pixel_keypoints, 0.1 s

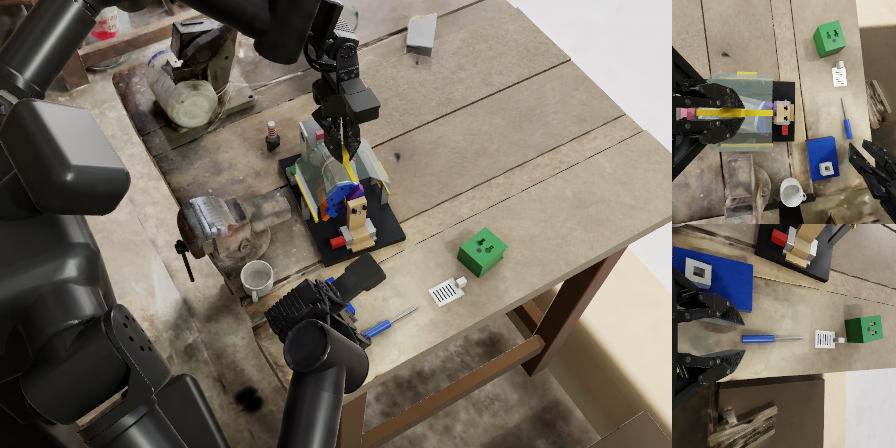R 37 193 1260, 36 29 89, 54 71 -45, 36. L 14 -133 1317, 6 67 74, -93 31 -21, 12. Camera 1211, 0 -55 -84

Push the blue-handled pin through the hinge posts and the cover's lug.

R497644500512641501531681498 L504318500502397501512392499
